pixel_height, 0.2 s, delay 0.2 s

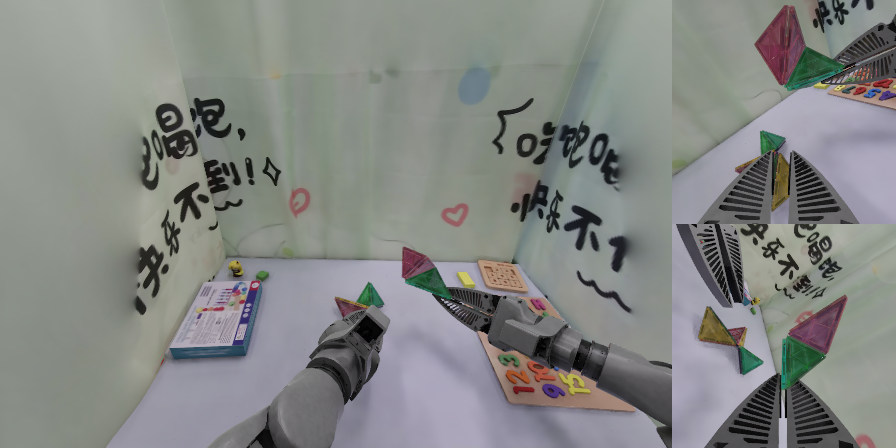R 235 439 451, -66 16 73, 28 -85 44, 6. L 75 468 402, 36 45 82, 75 38 -54, 21. Base. Camera 584, 0 50 87, 100 0 0

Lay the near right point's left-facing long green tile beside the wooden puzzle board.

R443289154545498449494 L375320136507506516499 B500500500
